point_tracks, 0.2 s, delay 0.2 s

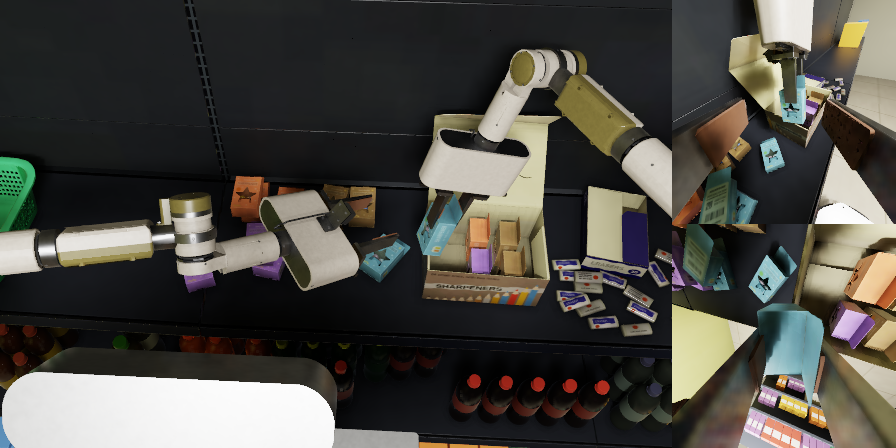R 178 -7 1094, -27 68 68, 95 10 28, 28. L 61 -4 1016, 80 -19 56, 48 76 -44, 70. Camera 1083, 0 -56 -83
0: (472.5, 166.1, 1.013)
1: (429.4, 218.1, 1.087)
2: (455.7, 221.0, 1.101)
10: (311.5, 236.5, 0.948)
11: (390.8, 243.8, 0.996)
12: (361.0, 199.6, 1.035)

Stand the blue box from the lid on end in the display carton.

0: (473.5, 152.5, 1.014)
1: (445.4, 197.8, 1.113)
2: (472.5, 199.7, 1.113)
10: (311.5, 236.5, 0.948)
11: (390.7, 243.7, 0.996)
12: (361.0, 199.6, 1.035)
